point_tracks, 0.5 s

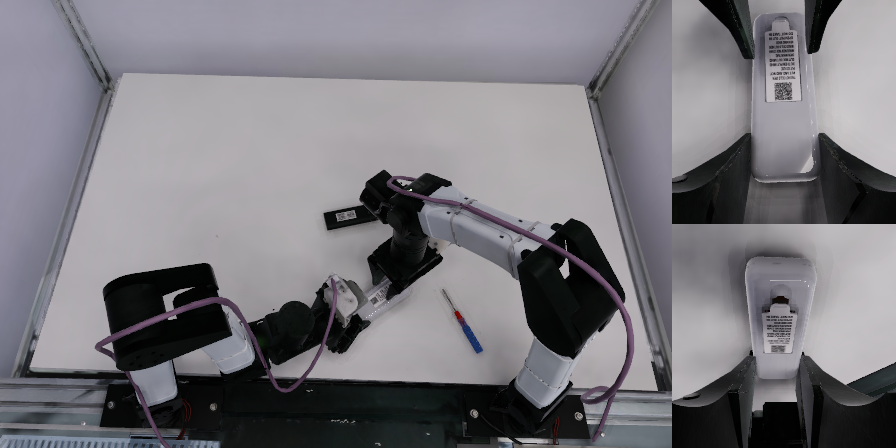R 92 110 956, 0 50 86, 62 68 -40, 34. L 40 162 971, 79 -30 53, 55 73 -40, 47. Camera 945, 0 -49 -87
0: (392.7, 254.8, 0.852)
1: (377.1, 274.2, 0.967)
2: (396.8, 295.9, 0.945)
10: (304.1, 339.7, 0.908)
11: (368.4, 327.0, 0.958)
12: (347.9, 298.0, 0.985)

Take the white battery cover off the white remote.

0: (393.8, 255.8, 0.850)
1: (377.8, 272.8, 0.966)
2: (396.1, 295.1, 0.945)
10: (304.2, 339.7, 0.908)
11: (366.1, 323.4, 0.961)
12: (350.5, 301.3, 0.981)
